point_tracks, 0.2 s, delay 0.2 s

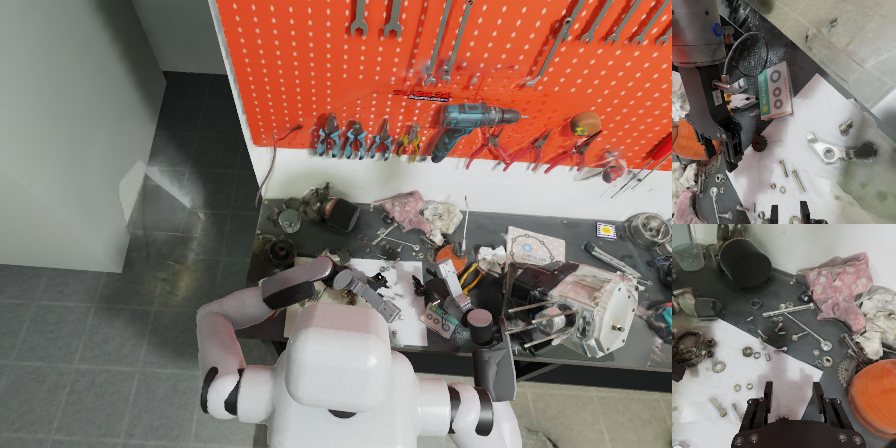R 265 158 1216, -38 -38 84, 89 -39 23, 43. L 138 197 1178, 55 29 78, -57 82 10, 23. Camera 1207, 1 -51 -86
0: (447.3, 296.9, 1.115)
1: (414.2, 280.3, 1.208)
2: (431.6, 271.6, 1.223)
10: (362.3, 283.4, 1.085)
11: (378.4, 296.5, 1.180)
12: (386.9, 284.7, 1.176)

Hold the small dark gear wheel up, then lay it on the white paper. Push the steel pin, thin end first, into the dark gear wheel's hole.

0: (449.1, 308.4, 1.120)
1: (414.9, 294.4, 1.214)
2: (431.2, 284.6, 1.231)
10: (376.9, 294.1, 1.081)
11: (384.3, 309.1, 1.180)
12: (396.0, 300.8, 1.176)
